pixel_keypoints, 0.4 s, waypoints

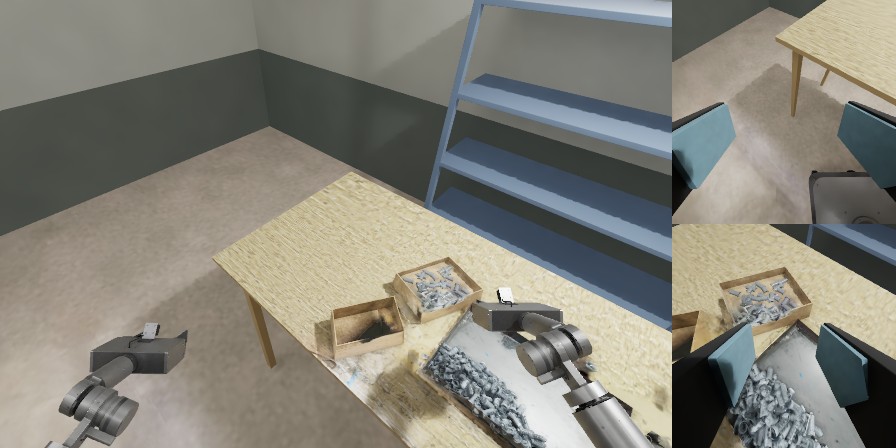R 391 207 804, 0 5 100, 100 0 0, 48. L -422 280 790, -4 1 100, 100 4 4, 82. Base. Camera 906, 0 -74 -67

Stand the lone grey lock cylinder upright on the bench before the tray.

R707643456667643458693655446 L303698500351670500310668500 B500500500
